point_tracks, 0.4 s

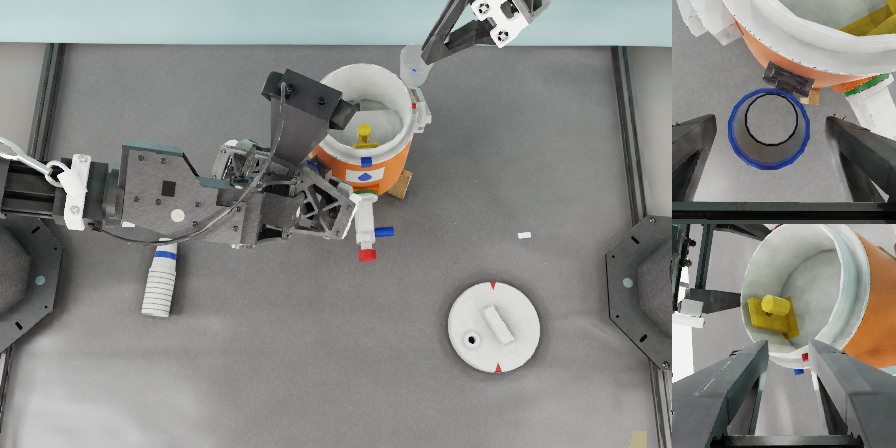R 98 -182 616, -75 49 44, 15 -53 84, 20. L -38 -50 695, 20 -20 96, 91 41 -10, 59. Camera 810, 0 -28 -96
0: (536.2, -30.6, 0.563)
1: (430.9, 53.5, 0.599)
2: (431.6, 42.5, 0.633)
10: (272.8, 197.3, 0.579)
11: (334.6, 194.7, 0.691)
12: (273.2, 167.1, 0.698)

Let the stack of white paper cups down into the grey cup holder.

0: (536.3, -30.5, 0.563)
1: (431.0, 53.4, 0.600)
2: (431.6, 42.6, 0.633)
10: (273.4, 194.8, 0.577)
11: (335.5, 192.6, 0.688)
12: (273.2, 164.7, 0.696)
